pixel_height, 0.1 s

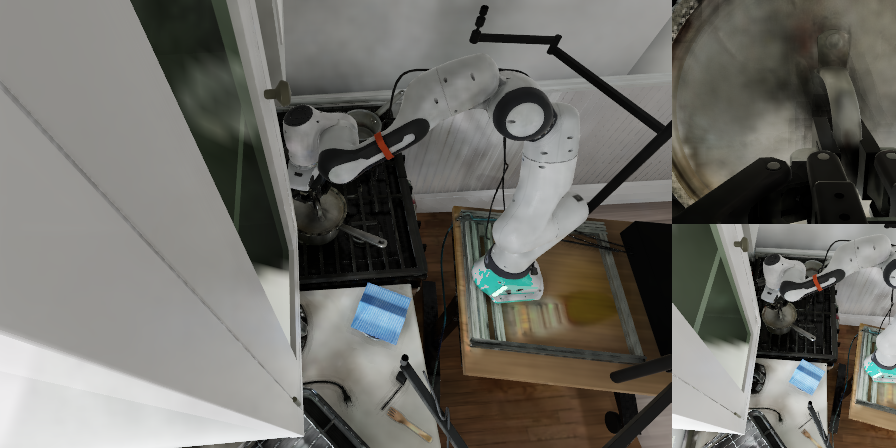R -62 960 653, 6 100 -2, 89 -5 45, 13. Camera 1129, 0 86 51, 100 0 0

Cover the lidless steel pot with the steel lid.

R315202170499500500490
